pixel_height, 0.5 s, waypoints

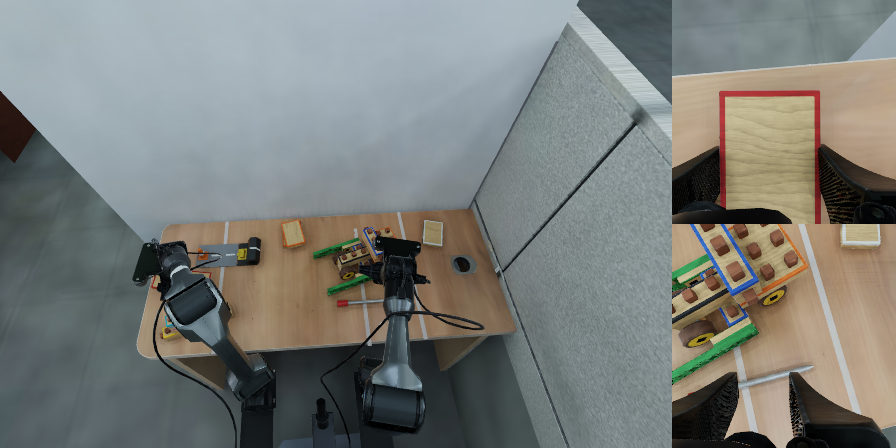R 146 858 412, 5 92 39, 98 2 -17, 37. L -489 966 451, -39 91 11, 3 -11 99, 63. Camera 1026, 0 83 56, 100 0 0

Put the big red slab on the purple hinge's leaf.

R389276168500500500501 L173281048488500488460
